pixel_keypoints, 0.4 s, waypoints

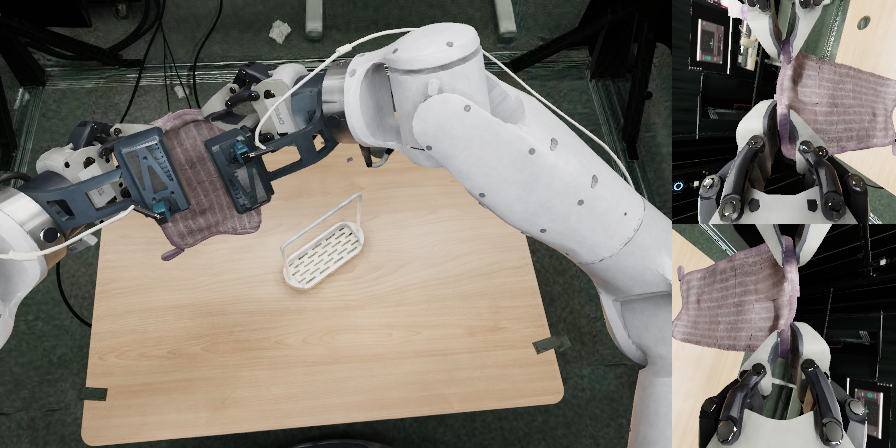R -126 -119 555, -88 -4 48, -26 -80 -55, 8. L -188 -89 532, 43 -59 68, 25 80 54, 8. Camera 906, 0 -40 -92

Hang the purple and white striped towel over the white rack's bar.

R553250471445276457439250460 L309420453386320448379293451
